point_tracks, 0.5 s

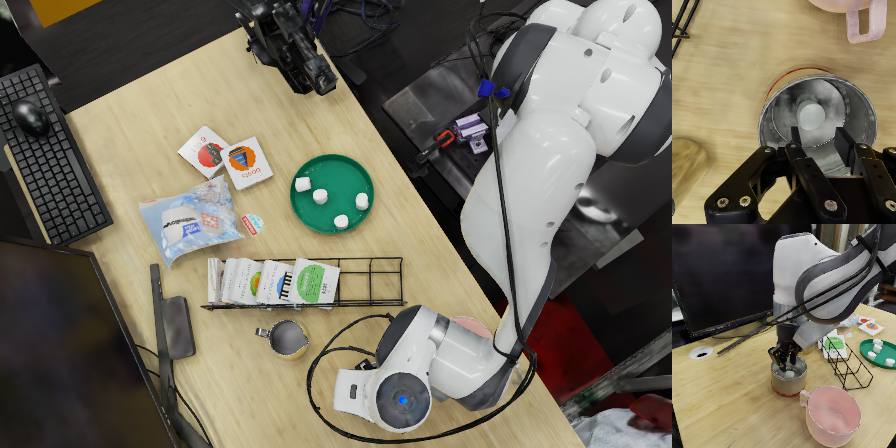R 82 320 1033, -1 28 96, 58 78 -22, 40. Camera 1168, 0 -26 -96
0: (386.1, 396.0, 0.918)
1: (370.4, 381.0, 1.040)
2: (389.6, 408.2, 1.027)

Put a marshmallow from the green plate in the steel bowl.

0: (390.4, 396.2, 0.863)
1: (366.9, 369.4, 0.990)
2: (401.3, 418.0, 0.968)
